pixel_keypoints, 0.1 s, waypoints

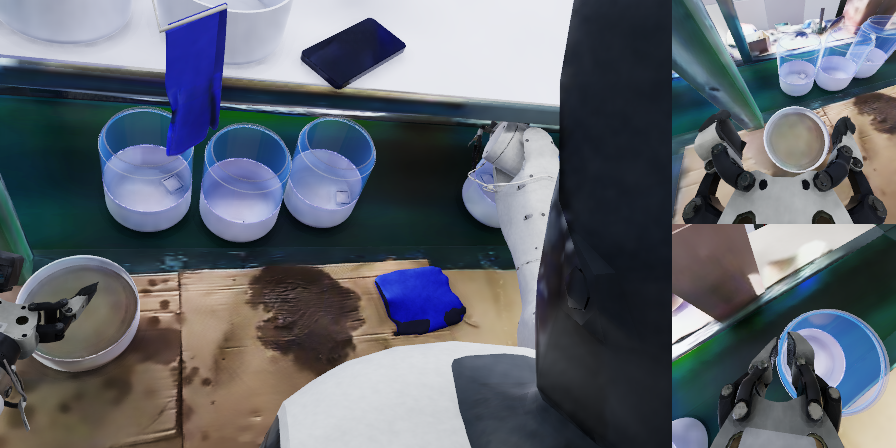R 354 -188 1092, 22 -31 92, 86 50 -4, 11. L -370 61 663, 1 -63 78, 96 23 18, 120. Camera 879, 26 -55 -80

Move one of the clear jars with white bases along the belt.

R673383508664366508672373508
